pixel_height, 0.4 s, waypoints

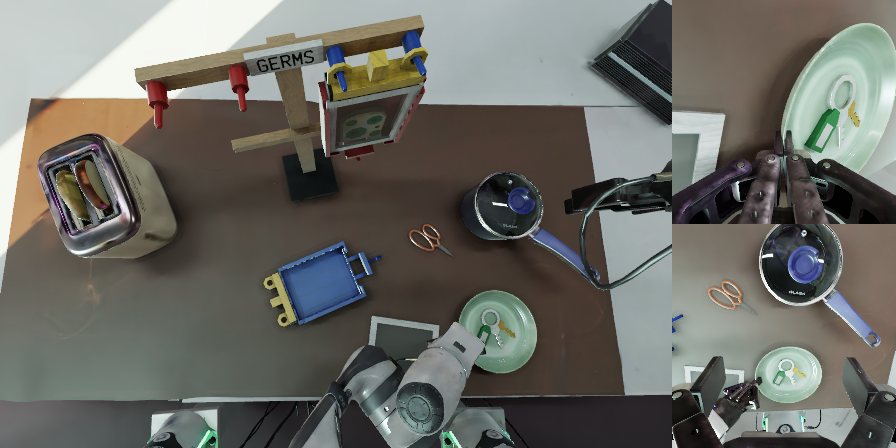R 390 393 84, 5 100 1, 100 -5 -1, 88. L 326 733 -176, 56 82 9, 81 -57 13, 4. Camera 763, 2 99 15, 100 -2 0

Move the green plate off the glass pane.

R599208369500500500501 L461335021501499498496
